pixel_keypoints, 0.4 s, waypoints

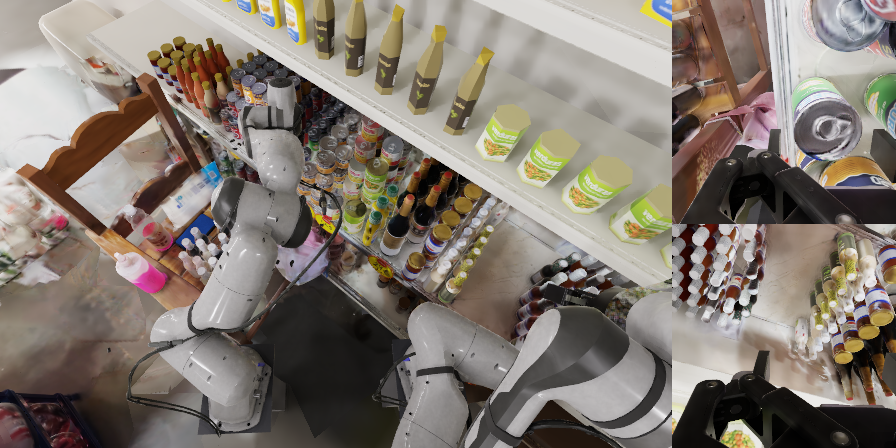R 431 135 628, 19 5 98, -94 -28 20, 89. L -178 -229 1318, -5 53 84, 71 -57 40, 74. Camera 1275, 1 -48 -88

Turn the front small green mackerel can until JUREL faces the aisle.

R781634500775629500709599500 L451381522463404522443425520
